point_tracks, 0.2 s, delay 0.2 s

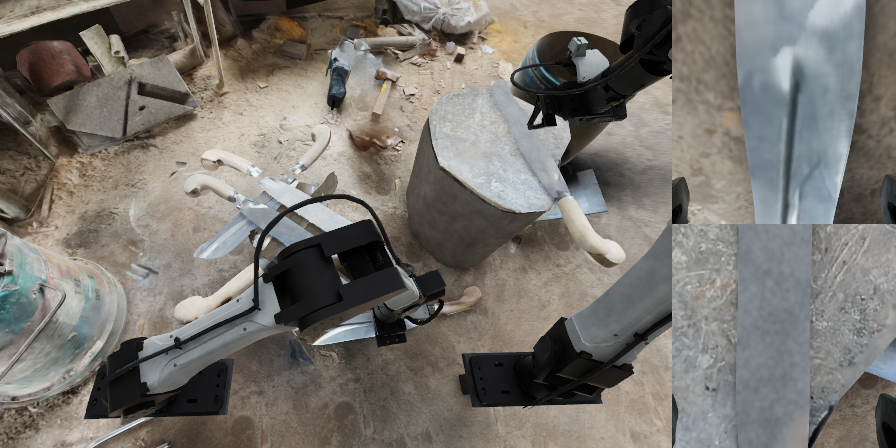R 437 -204 617, -2 13 99, 100 -9 3, 96. L 111 230 773, -3 45 89, 16 88 -44, 97. Camera 820, 3 -49 -87
0: (611.5, 86.7, 0.498)
1: (528.4, 123.4, 0.615)
2: (585.7, 118.5, 0.619)
10: (389.8, 306.2, 0.666)
11: (386.4, 341.7, 0.747)
12: (375.8, 293.7, 0.799)

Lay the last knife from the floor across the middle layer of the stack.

0: (611.5, 86.8, 0.498)
1: (528.1, 123.4, 0.615)
2: (585.9, 118.5, 0.619)
10: (390.3, 310.3, 0.681)
11: (387.3, 344.9, 0.761)
12: (376.3, 297.1, 0.814)
